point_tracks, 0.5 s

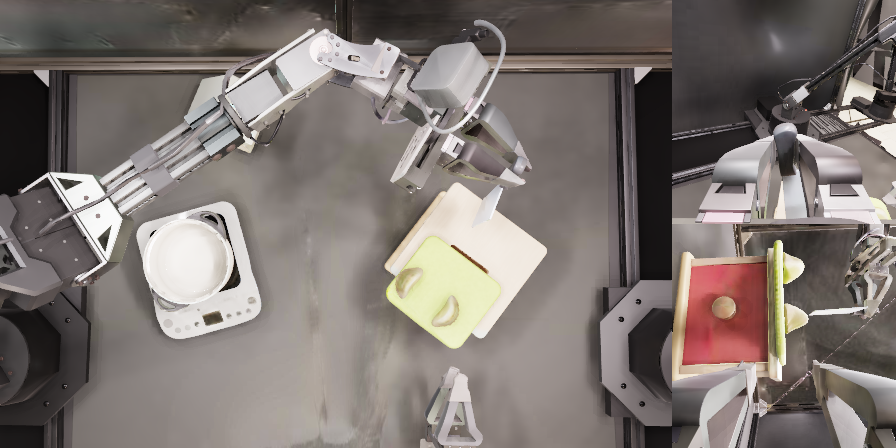R 154 197 686, 2 -100 4, 2 -3 -100, 38. L 182 -54 539, 86 51 7, -49 85 -18, 11. Camera 814, -1 -4 -100
0: (455.5, 474.0, 0.682)
1: (451.2, 373.0, 0.716)
2: (462.3, 384.6, 0.657)
10: (416.4, 107.5, 0.530)
11: (510.9, 183.7, 0.536)
12: (524.5, 157.5, 0.541)

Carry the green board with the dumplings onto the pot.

0: (460.3, 466.1, 0.681)
1: (452.8, 365.5, 0.715)
2: (462.6, 375.9, 0.657)
10: (416.3, 107.5, 0.530)
11: (513.4, 178.9, 0.537)
12: (522.0, 162.3, 0.540)
